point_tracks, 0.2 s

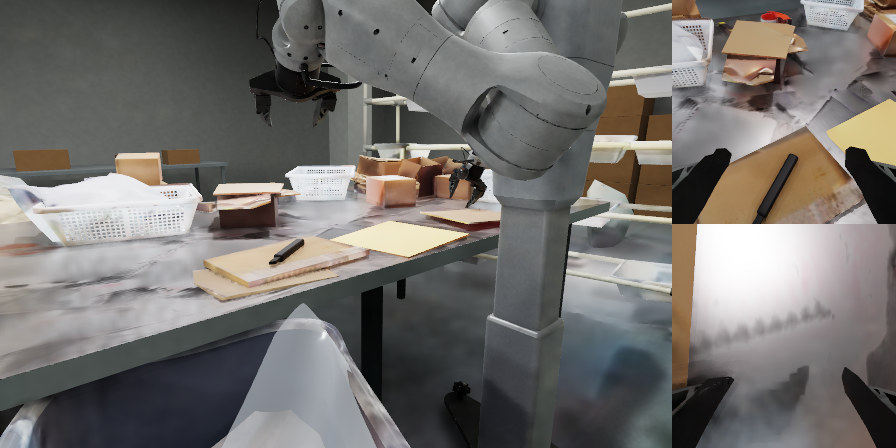R 480 -91 1480, -24 82 52, -55 -55 63, 82. L -83 -192 711, -18 39 90, 97 -9 23, 82. Camera 266, -2 -98 -21
0: (472.0, 173.2, 1.418)
1: (469.2, 207.5, 1.448)
2: (449.4, 194.1, 1.512)
10: (296.9, 73.7, 0.603)
11: (318.2, 120.8, 0.723)
12: (263.8, 122.5, 0.700)

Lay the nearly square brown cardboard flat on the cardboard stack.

0: (473.1, 173.0, 1.414)
1: (470.4, 207.5, 1.443)
2: (450.3, 194.1, 1.507)
